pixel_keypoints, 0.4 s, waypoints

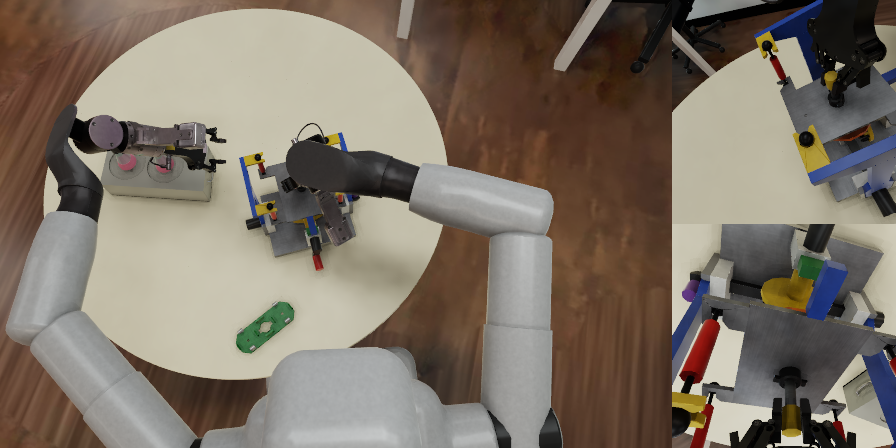R -73 -91 1068, -16 3 99, -87 47 -15, 15. L -247 -153 1071, 65 1 76, -1 100 0, 36. Camera 1176, -2 -33 -94

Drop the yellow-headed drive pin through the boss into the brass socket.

R470437506468443505460450507 L332380500383413500383369500
